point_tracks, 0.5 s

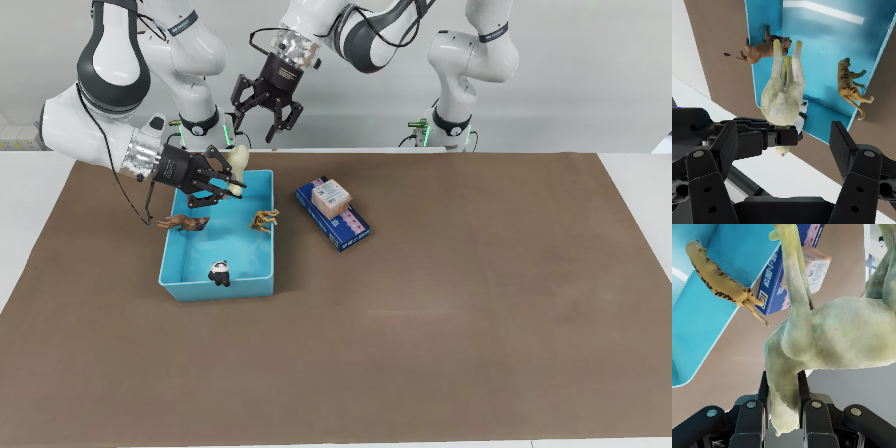R -206 -72 837, 80 28 53, 42 -89 -16, 21. L -176 -191 841, -50 79 36, 80 26 54, 70. Camera 873, 3 -59 -81
0: (180.4, 169.3, 0.773)
1: (234.2, 198.6, 0.840)
2: (241.8, 180.7, 0.834)
10: (278.2, 81.1, 0.798)
11: (271.7, 141.3, 0.866)
12: (232.6, 124.8, 0.817)

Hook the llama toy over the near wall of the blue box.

0: (180.5, 169.3, 0.773)
1: (236.2, 194.0, 0.839)
2: (239.8, 185.3, 0.835)
10: (266.0, 102.9, 0.821)
11: (259.8, 160.7, 0.884)
12: (221.2, 144.7, 0.837)
